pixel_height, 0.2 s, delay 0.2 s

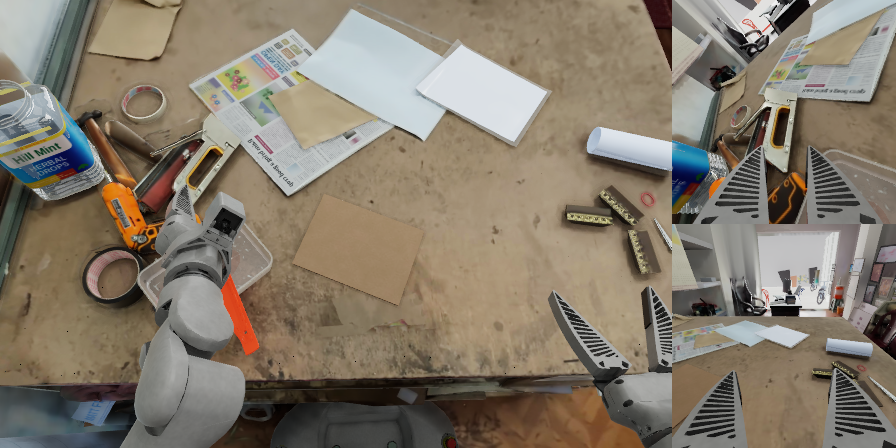R 380 579 150, -4 34 94, 100 -1 5, 119. L -205 680 336, -20 60 78, 79 57 -24, 54. Camera 762, 3 92 40, 100 -3 0

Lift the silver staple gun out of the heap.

L190173077493503518490
